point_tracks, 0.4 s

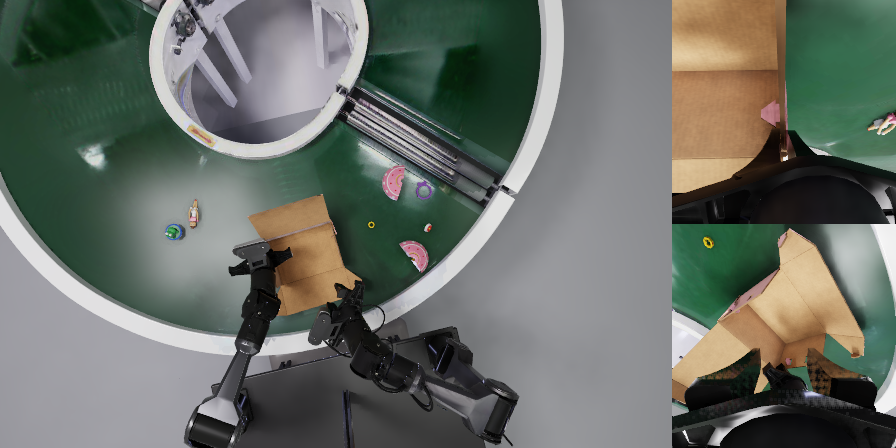R -1 173 989, -30 -37 88, -37 90 25, 47. L -188 60 1092, -21 -61 77, -96 29 -4, 5. Camera 1189, 1 -4 -100
0: (352.6, 326.2, 0.883)
1: (340.9, 284.8, 0.980)
2: (330.7, 308.7, 0.997)
10: (268.5, 279.2, 1.000)
11: (259.8, 248.3, 1.091)
12: (269.0, 245.5, 1.092)

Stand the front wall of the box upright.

0: (348.2, 326.3, 0.934)
1: (334.1, 288.7, 1.033)
2: (330.4, 315.4, 1.052)
10: (268.5, 279.3, 1.000)
11: (260.7, 248.1, 1.092)
12: (268.1, 245.8, 1.092)
